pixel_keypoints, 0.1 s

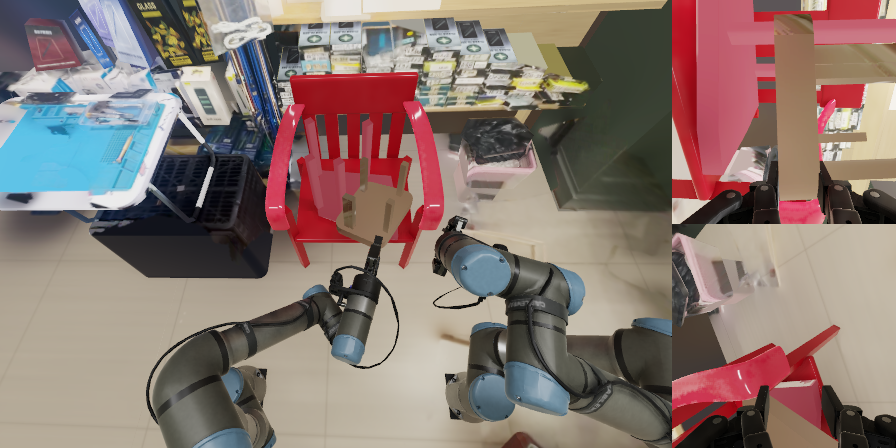R 268 43 774, 16 -8 98, -33 94 13, 48. L 119 54 878, 29 -82 50, -6 -53 -84, 31. Camera 1226, -6 -48 -88

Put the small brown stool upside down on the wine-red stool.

R616537500610508501602542500 L539576547546518554546522524
